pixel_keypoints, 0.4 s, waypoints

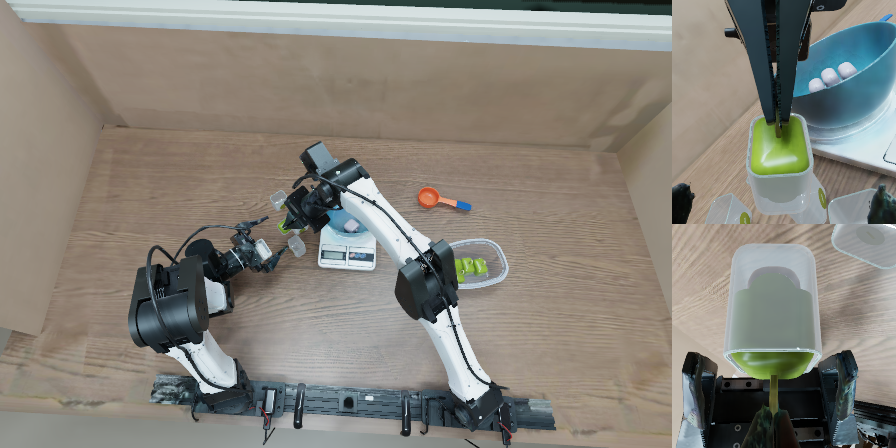R -115 3 862, -69 43 58, 60 79 12, 3. L -152 25 890, 74 -54 40, 54 83 12, 80. Camera 928, 0 -46 -89

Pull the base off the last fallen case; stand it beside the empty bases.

R485467500450498500454506500 L409553513460533521433483519
